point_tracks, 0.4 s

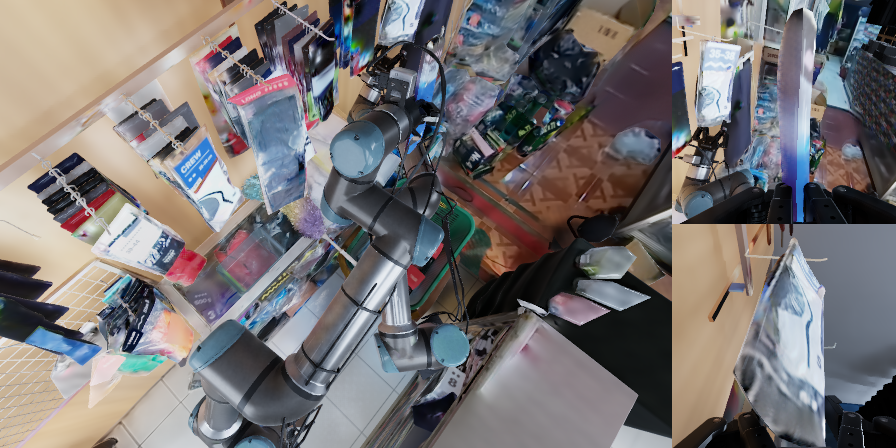R 216 -634 1166, 46 -78 -43, 73 61 -32, 59. L 181 -261 718, 51 -50 71, 86 39 -34, 7. Camera 1252, 0 -35 -94
0: (380.7, 73.8, 1.217)
1: (389.8, 35.2, 1.178)
2: (407.8, 45.2, 1.153)
10: (400.3, 116.7, 0.633)
11: (427.4, 103.1, 0.713)
12: (415.3, 99.6, 0.723)

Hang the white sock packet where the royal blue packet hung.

0: (387.4, 77.4, 1.204)
1: (399.7, 40.0, 1.161)
2: (412.4, 47.1, 1.143)
10: (400.4, 116.6, 0.633)
11: (425.8, 102.5, 0.714)
12: (416.8, 100.0, 0.721)
